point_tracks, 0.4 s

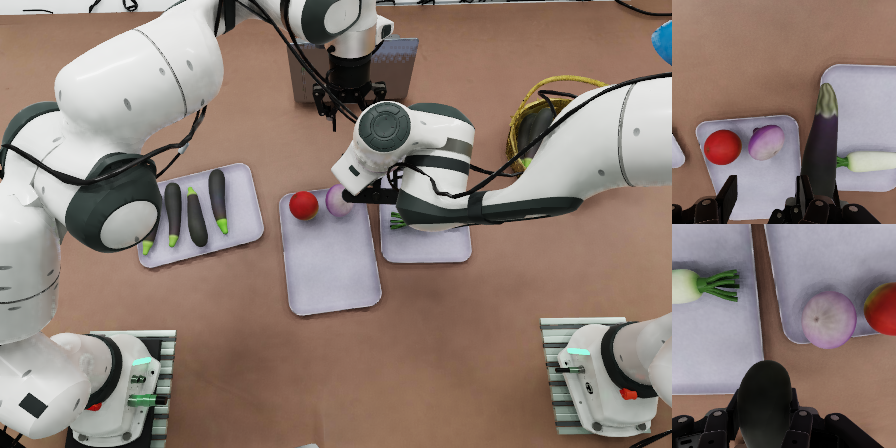R 82 -121 946, 4 4 100, -100 -2 4, 40. L 26 -203 905, 1 60 80, 100 -3 1, 56. Camera 1025, 0 -32 -95
0: (377.5, 157.3, 0.827)
1: (388.4, 167.9, 0.945)
2: (360.3, 167.5, 0.948)
10: (349.6, 74.5, 0.809)
11: (367.1, 124.8, 0.906)
12: (330.3, 125.8, 0.905)

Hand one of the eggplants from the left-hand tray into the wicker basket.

0: (413.7, 154.9, 0.825)
1: (415.4, 167.8, 0.943)
2: (405.6, 167.1, 0.945)
10: (324.3, 81.4, 0.821)
11: (344.6, 129.6, 0.919)
12: (308.1, 131.0, 0.918)
